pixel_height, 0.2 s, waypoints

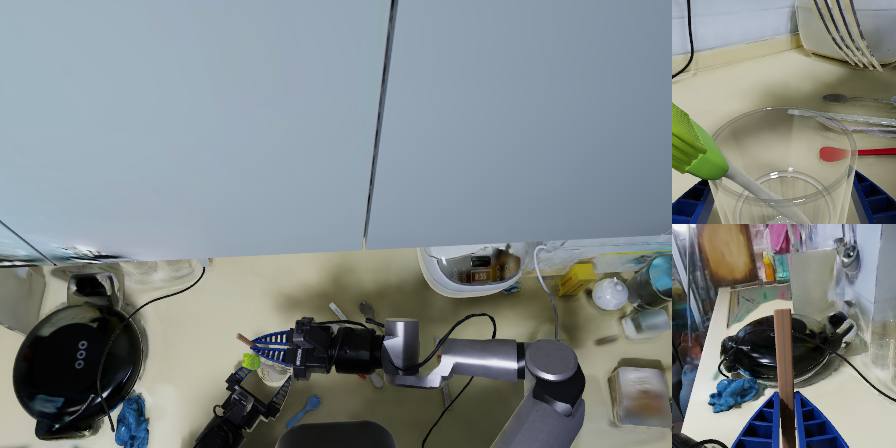R -153 1017 247, -98 15 9, 11 9 99, 9. L -145 1234 243, 57 11 82, 82 0 -57, 80. Camera 1315, 0 89 46, 100 0 0

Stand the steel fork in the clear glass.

R259346292504495515491 L274370080500500500493
